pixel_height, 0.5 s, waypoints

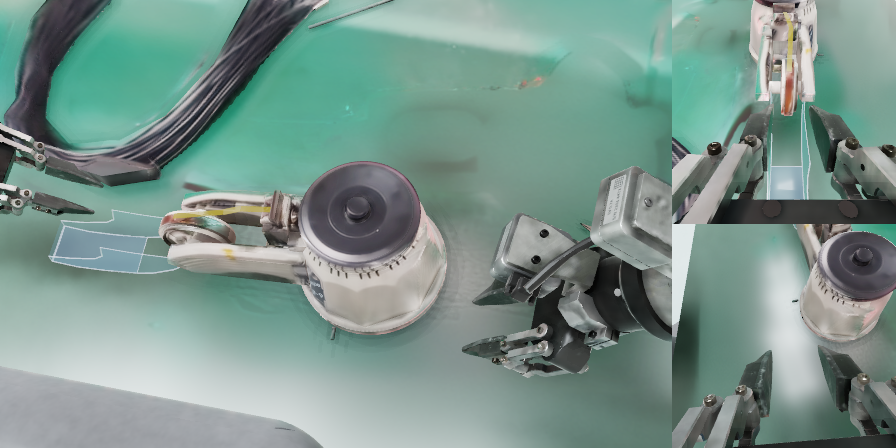R 25 594 210, -59 79 17, 28 0 96, 41. L -363 643 392, 85 52 -13, -15 0 -99, 30. Camera 791, -14 88 46, 99 15 0

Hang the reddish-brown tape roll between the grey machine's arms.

done
